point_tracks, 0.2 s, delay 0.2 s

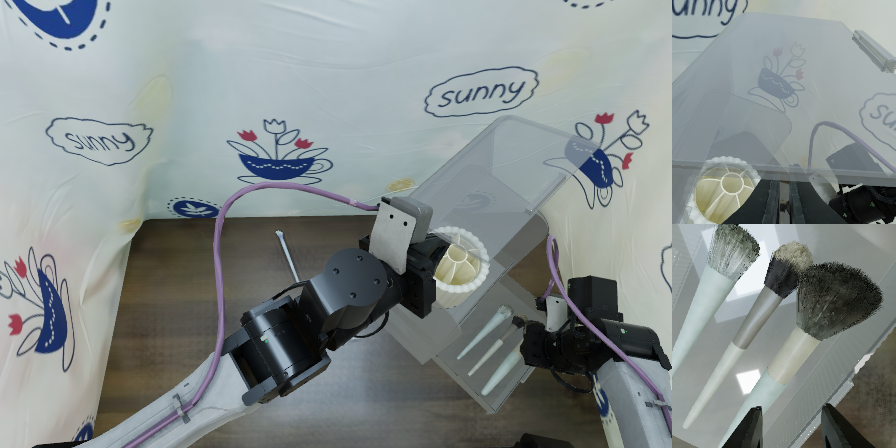R 364 234 790, -4 32 95, 98 22 -3, 29. L 130 24 536, 77 -44 46, 62 38 -68, 5. Camera 938, 2 -45 -89
0: (570.1, 348.3, 0.676)
1: (520.4, 348.0, 0.791)
2: (546.7, 354.0, 0.789)
10: (369.2, 292.4, 0.481)
11: (447.6, 246.9, 0.527)
12: (432.1, 238.8, 0.544)

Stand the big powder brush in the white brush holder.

0: (559.6, 326.0, 0.689)
1: (521.4, 333.9, 0.803)
2: (546.6, 348.8, 0.788)
10: (369.1, 292.5, 0.481)
11: (447.6, 247.0, 0.527)
12: (431.9, 238.9, 0.544)
